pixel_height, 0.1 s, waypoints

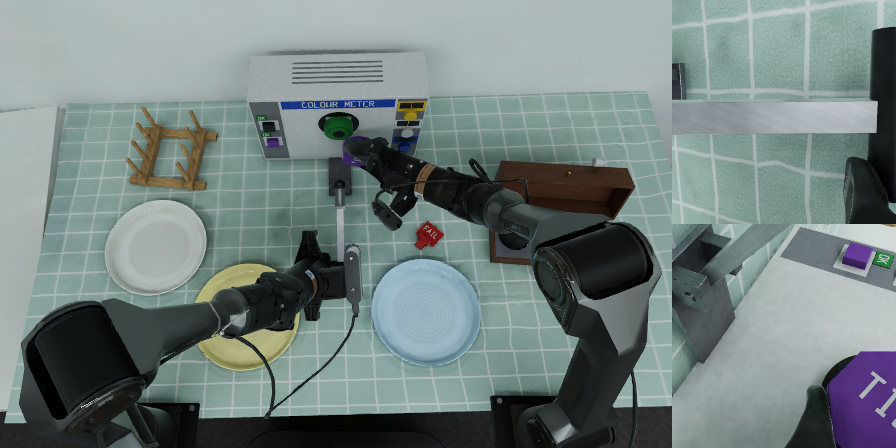R 21 738 432, -76 34 55, -41 -91 -1, 50. L -39 817 259, 23 84 49, 1 50 -87, 18. Camera 858, -2 92 38, 100 2 0

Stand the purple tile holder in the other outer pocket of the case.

R359155121500500500459 L326269035497500499482
